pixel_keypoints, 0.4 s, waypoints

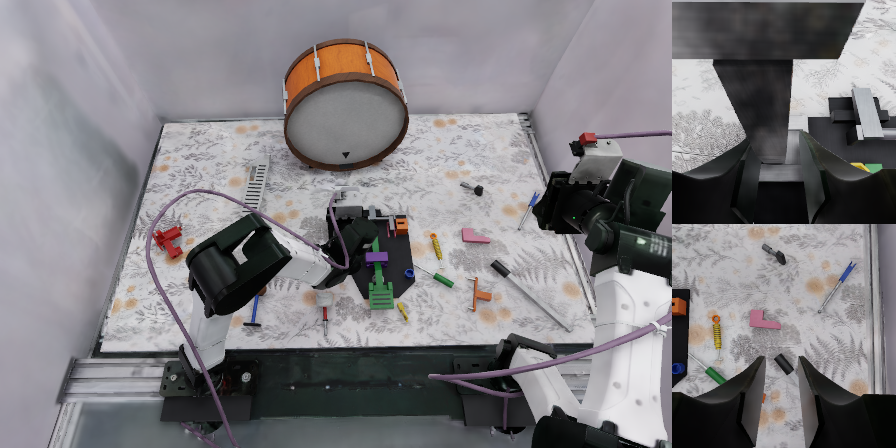R 390 -31 697, 0 -41 91, 100 -2 -1, 25. L 22 -10 950, -2 -64 77, 100 -3 0, 30. Camera 853, -2 -51 -86

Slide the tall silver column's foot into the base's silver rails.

R748517500698475500719474500 L511543498518493497502493498
